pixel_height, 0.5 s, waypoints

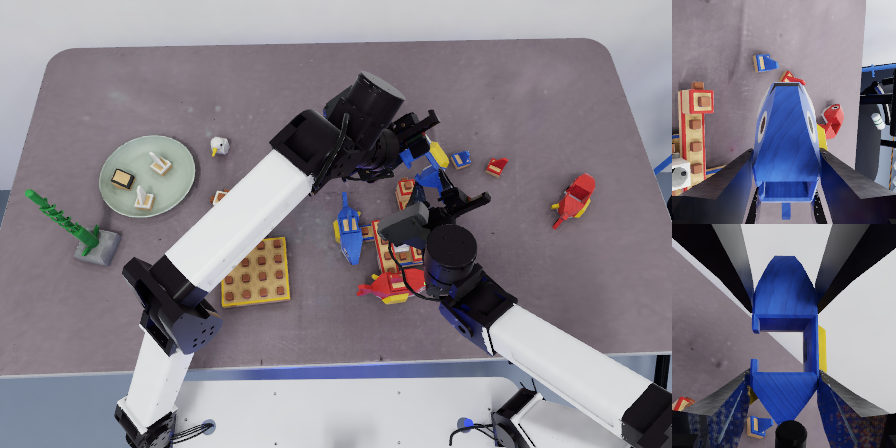R 158 640 363, -1 15 99, 72 -69 11, 40. L 123 610 395, 61 69 40, 71 -69 11, 40. Camera 866, 1 91 41, 100 -1 0

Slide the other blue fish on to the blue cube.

R430180224500500499460 L412153257500500500514
